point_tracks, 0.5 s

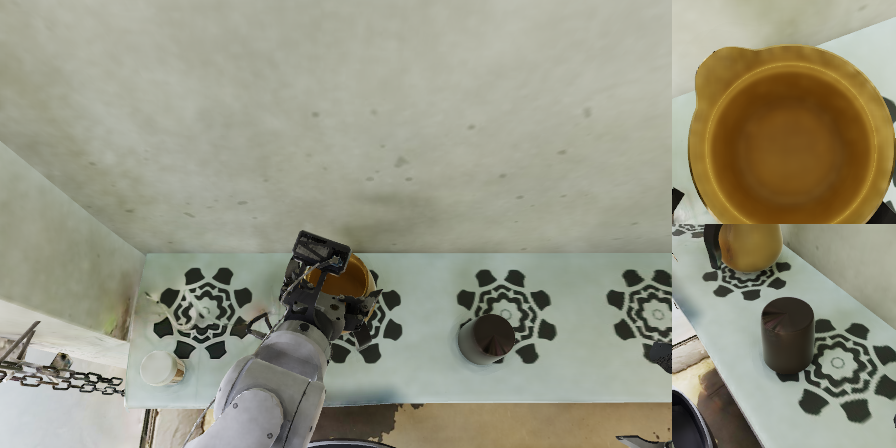R 361 196 529, -81 -47 34, 57 -75 33, 120. L 3 81 668, 29 -45 84, 94 31 -15, 119. Camera 762, -1 -41 -91
0: (746.6, 450.0, 0.488)
1: (613.0, 438.5, 0.506)
2: (653.7, 337.2, 0.552)
10: (311.8, 328.1, 0.566)
11: (381.6, 292.2, 0.657)
12: (295.8, 261.9, 0.678)

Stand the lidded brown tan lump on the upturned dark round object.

0: (746.3, 449.8, 0.488)
1: (612.7, 438.5, 0.506)
2: (653.5, 337.0, 0.552)
10: (245.7, 369.3, 0.503)
11: (334.8, 317.3, 0.588)
12: (240.1, 282.2, 0.608)
